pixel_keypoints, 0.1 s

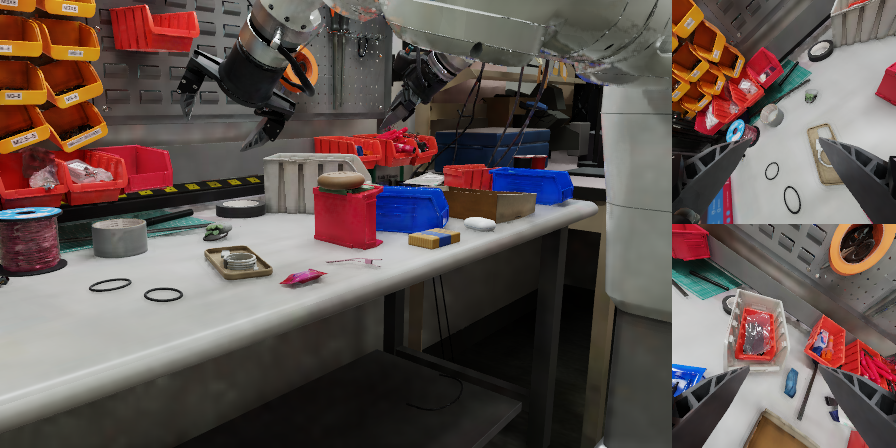R 119 -235 1272, -63 52 58, 25 -57 78, 83. L -168 -129 805, -51 56 65, 86 40 33, 82. Camera 239, 0 -98 -20

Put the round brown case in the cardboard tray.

R587284487551361484554330486 L416261502417391486350342497
